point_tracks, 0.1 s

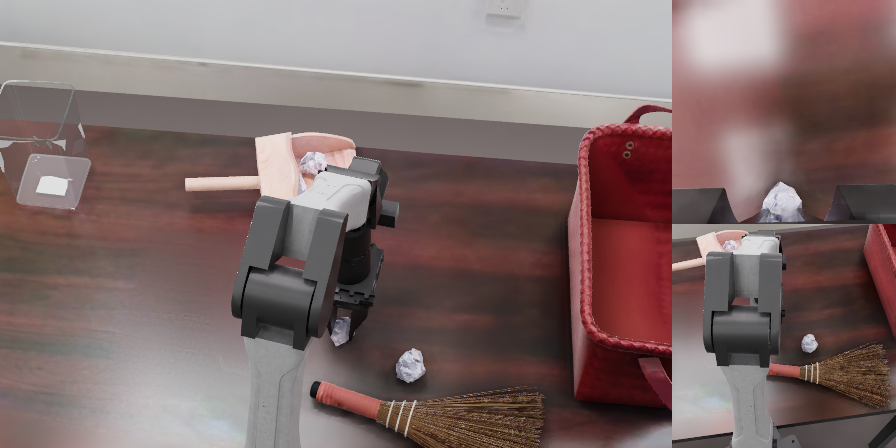R 8 146 1442, 2 61 79, 97 19 -16, 23. Camera 1196, 0 -66 -75
0: (340.6, 280.8, 1.347)
1: (326.3, 327.8, 1.446)
2: (357.1, 334.3, 1.439)

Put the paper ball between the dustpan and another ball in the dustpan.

0: (342.0, 280.0, 1.350)
1: (329.1, 327.3, 1.449)
2: (357.0, 333.2, 1.442)
